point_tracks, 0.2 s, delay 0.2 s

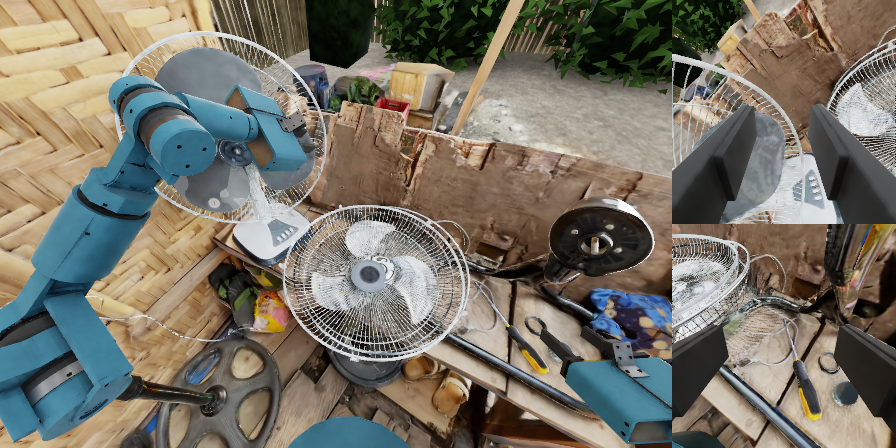R 446 217 439, 0 -29 96, 100 -8 -2, 71. L -69 -185 507, 48 -19 86, 48 87 -8, 34. Camera 727, -7 -65 -76
0: (651.1, 402.1, 0.324)
1: (544.5, 338.7, 0.440)
2: (593.0, 335.6, 0.438)
10: (264.4, 131.9, 0.404)
11: (310.5, 150.9, 0.505)
12: (299.0, 130.3, 0.509)

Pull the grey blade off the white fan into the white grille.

0: (651.0, 402.1, 0.324)
1: (544.4, 338.7, 0.440)
2: (593.2, 335.5, 0.438)
10: (226.2, 88.5, 0.416)
11: (265.5, 131.6, 0.529)
12: (259.0, 111.5, 0.536)
